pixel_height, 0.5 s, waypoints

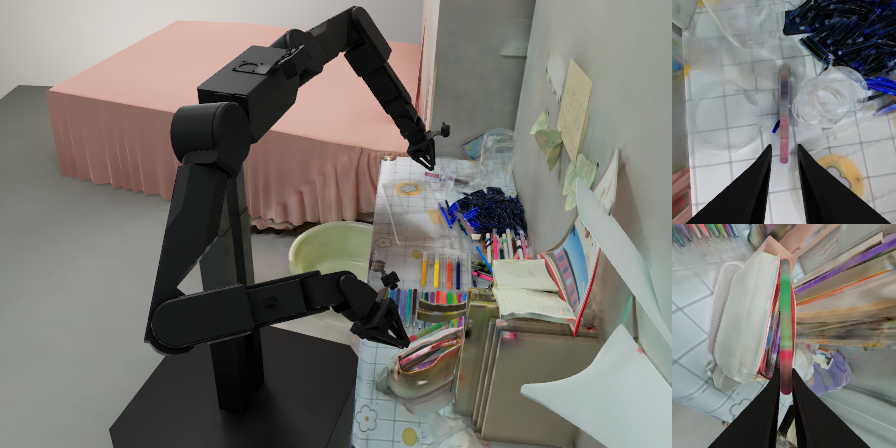R 131 939 959, 73 65 -19, 49 -70 -53, 12. L 294 1015 1806, 49 86 -13, -26 0 -97, 27. Base. Camera 1067, 0 56 83, 100 0 0

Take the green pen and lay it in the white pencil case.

R406347120498501500488 L431165050501500500501 B500500500
